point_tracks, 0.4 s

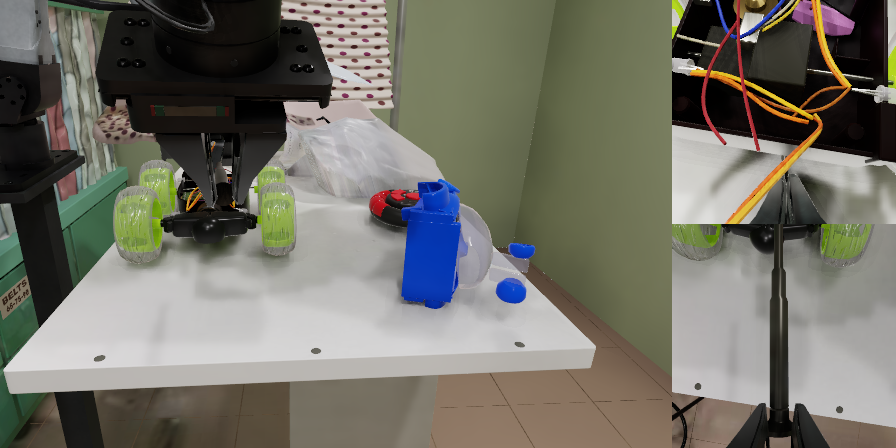R -69 -26 287, -15 67 72, 97 -5 25, 14. L -159 -35 589, 23 90 -36, -93 10 -35, 2. Camera 195, 3 -93 -36
0: (216.2, -25.5, 0.201)
1: (193.9, 182.3, 0.283)
2: (251.0, 180.6, 0.292)
10: (197.6, 117.7, 0.632)
11: (200.5, 197.0, 0.585)
12: (218.8, 195.5, 0.592)

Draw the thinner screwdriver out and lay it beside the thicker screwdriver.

0: (216.2, -25.5, 0.201)
1: (206.0, 182.0, 0.285)
2: (239.4, 181.0, 0.290)
10: (195.0, 114.7, 0.637)
11: (199.0, 194.2, 0.594)
12: (215.1, 192.9, 0.602)
